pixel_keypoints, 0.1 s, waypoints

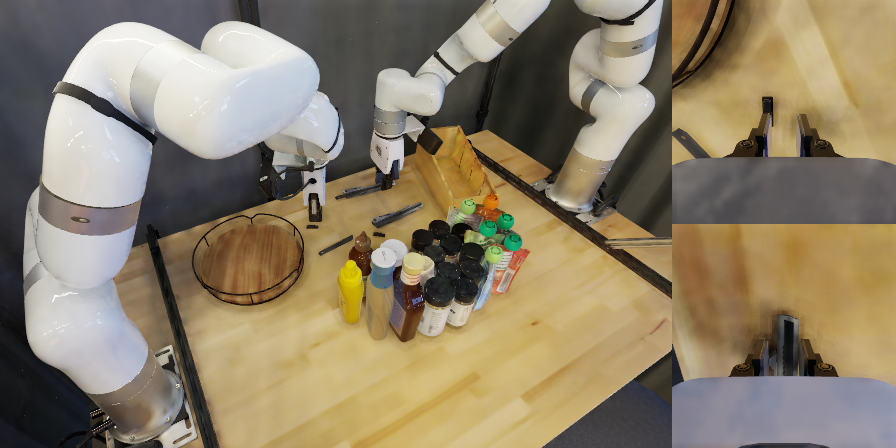R 132 -115 1083, 0 71 70, 38 65 -66, 25. L -50 -26 967, 0 71 70, 0 -70 71, 20. Camera 690, 0 -72 -70

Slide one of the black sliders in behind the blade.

R551383500546435493549441508 L470431491473482488473496493
